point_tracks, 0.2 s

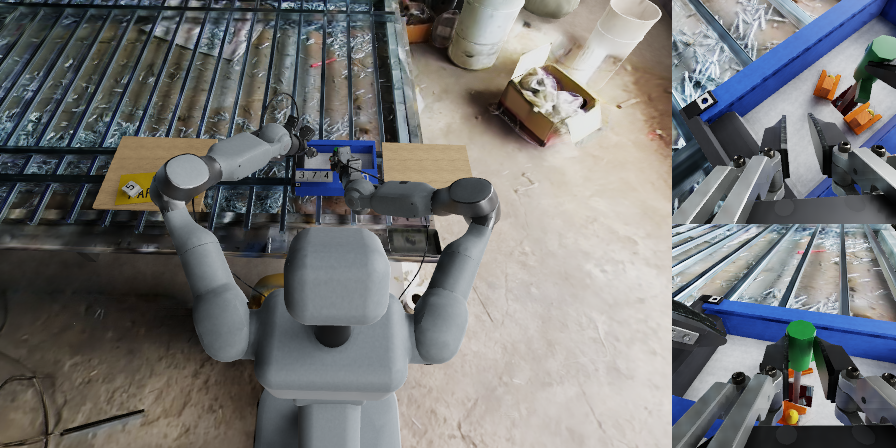R 5 -264 1361, -21 -57 79, 97 -18 13, 22. L -82 -264 1374, 34 -3 94, 82 50 -28, 17. Camera 1206, 3 -51 -86
0: (344.8, 167.0, 1.266)
1: (331.7, 153.3, 1.358)
2: (343.0, 151.5, 1.364)
10: (300.2, 147.5, 1.261)
11: (318.0, 155.2, 1.369)
12: (310.0, 150.7, 1.379)

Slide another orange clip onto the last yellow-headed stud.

0: (345.9, 165.3, 1.261)
1: (335.0, 151.3, 1.354)
2: (340.3, 150.4, 1.357)
10: (300.3, 147.5, 1.261)
11: (318.0, 155.1, 1.369)
12: (310.1, 150.7, 1.379)
